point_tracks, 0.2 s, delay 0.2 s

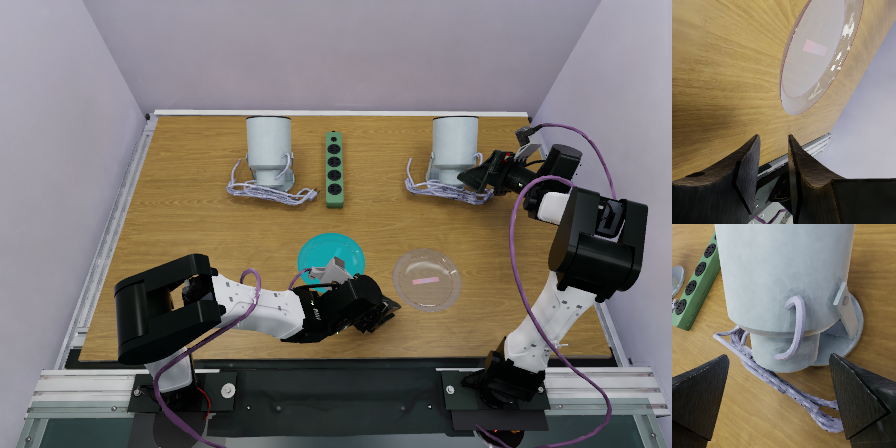R 328 -119 965, -61 -50 62, 75 -10 66, 82. L 115 176 845, 57 -7 82, 49 -76 -41, 22. Camera 854, 1 -53 -85
0: (517.1, 197.4, 0.891)
1: (461.3, 174.7, 0.932)
2: (483.6, 174.0, 0.998)
10: (360.9, 323.6, 0.747)
11: (396.1, 301.1, 0.837)
12: (385.2, 314.6, 0.854)

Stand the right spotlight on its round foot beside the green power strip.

0: (512.8, 198.2, 0.902)
1: (457.9, 175.8, 0.945)
2: (481.0, 175.8, 1.011)
10: (360.9, 323.5, 0.747)
11: (396.1, 301.1, 0.837)
12: (385.2, 314.6, 0.854)
